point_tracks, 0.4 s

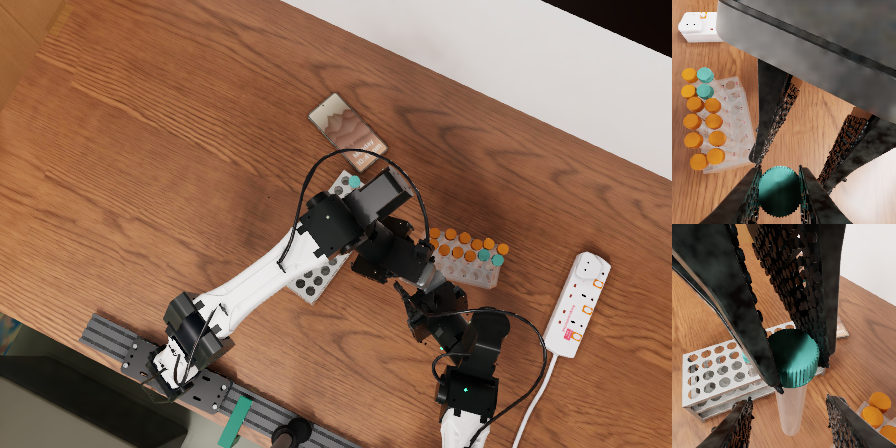R 124 92 1244, -52 -68 51, 83 -55 12, 38. L 119 74 1206, 59 46 66, -47 87 -18, 20. Camera 1470, 0 -18 -98
0: (453.8, 334.2, 1.183)
1: (396.0, 289.1, 1.240)
2: (424.5, 269.7, 1.247)
10: (367.7, 236.8, 1.126)
11: (404.0, 280.9, 1.202)
12: (415.3, 258.9, 1.209)

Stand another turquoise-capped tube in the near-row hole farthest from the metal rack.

0: (453.8, 333.7, 1.181)
1: (396.1, 288.3, 1.239)
2: (424.4, 269.1, 1.245)
10: (368.1, 237.5, 1.125)
11: (405.3, 280.5, 1.201)
12: (415.3, 261.3, 1.207)
